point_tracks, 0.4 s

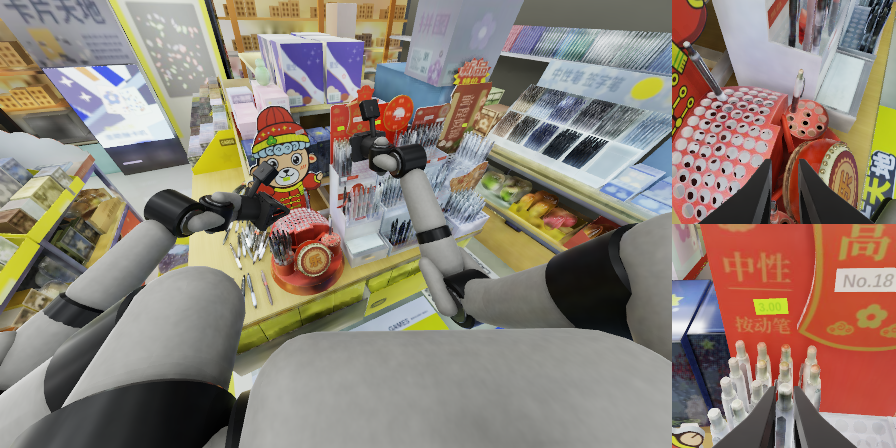R 51 -248 635, -42 -47 78, 90 -29 31, 9. L -137 -37 562, 58 -1 81, 70 52 -50, 14. Base. Camera 676, 2 -71 -71
0: (375.8, 149.2, 0.542)
1: (348.9, 142.2, 0.630)
2: (357.3, 140.5, 0.640)
10: (241.4, 207.8, 0.464)
11: (287.9, 213.3, 0.553)
12: (280.6, 207.2, 0.570)
base: (0.000, 0.000, 0.000)

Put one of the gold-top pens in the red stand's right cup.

0: (383.3, 128.9, 0.472)
1: (352.9, 121.9, 0.559)
2: (359.5, 120.9, 0.565)
10: (241.4, 207.8, 0.464)
11: (288.1, 213.4, 0.553)
12: (280.5, 207.1, 0.570)
